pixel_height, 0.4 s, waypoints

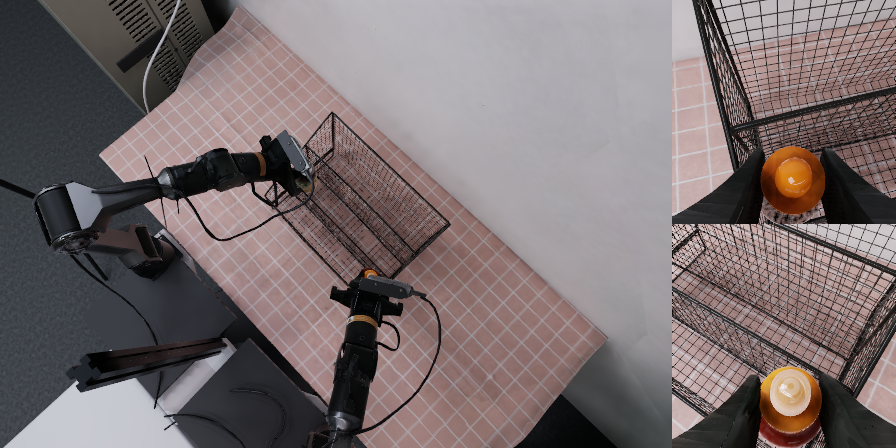R 71 873 91, 17 70 70, 97 0 -24, 31. L -74 864 345, 60 72 35, 50 1 -87, 29. Camera 1066, 0 97 23, 100 0 0

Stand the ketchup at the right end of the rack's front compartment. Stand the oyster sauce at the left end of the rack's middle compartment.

R370280172496500500485 L304167186500501501487
